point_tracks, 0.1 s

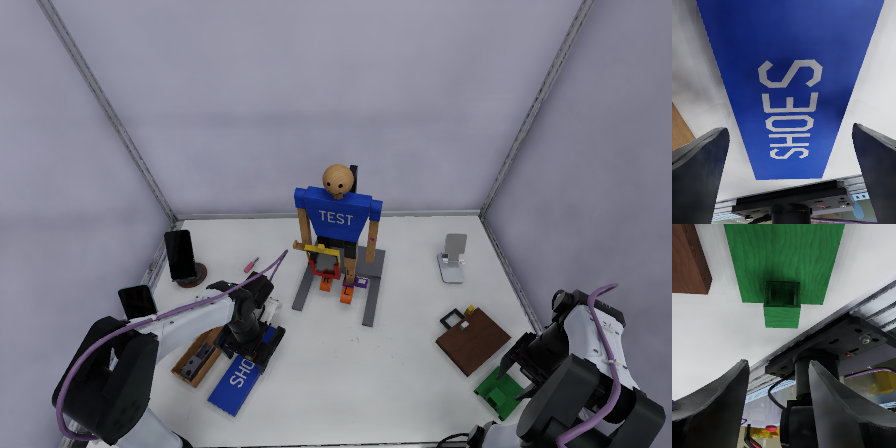R 384 351 681, -12 75 65, 59 58 -56, 46. L -223 342 785, 1 68 73, 91 29 -29, 90. Camera 836, 0 -69 -72
0: (541.9, 358.8, 0.602)
1: (498.3, 371.4, 0.699)
2: (525.5, 397.6, 0.662)
10: (236.0, 340.0, 0.697)
11: (266.1, 368.8, 0.769)
12: (229.9, 350.7, 0.801)

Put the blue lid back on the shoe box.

0: (541.9, 358.8, 0.602)
1: (498.2, 371.2, 0.699)
2: (525.6, 397.7, 0.662)
10: (238.6, 342.0, 0.711)
11: (267.6, 370.8, 0.781)
12: (232.0, 352.6, 0.814)
